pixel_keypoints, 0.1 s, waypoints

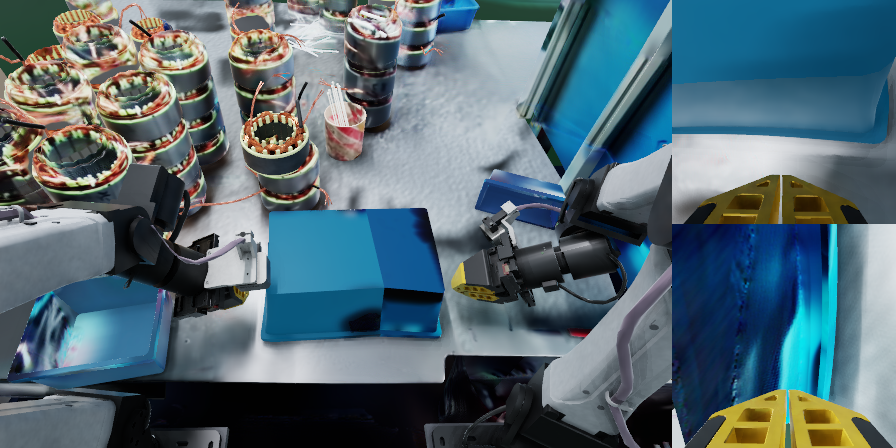R 184 88 589, -83 29 48, 55 57 61, 0. L -139 98 580, 51 37 78, 9 88 -47, 0. Camera 569, 1 -63 -77

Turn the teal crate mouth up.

R710558500621584499626593499 L341565500408612495410589499
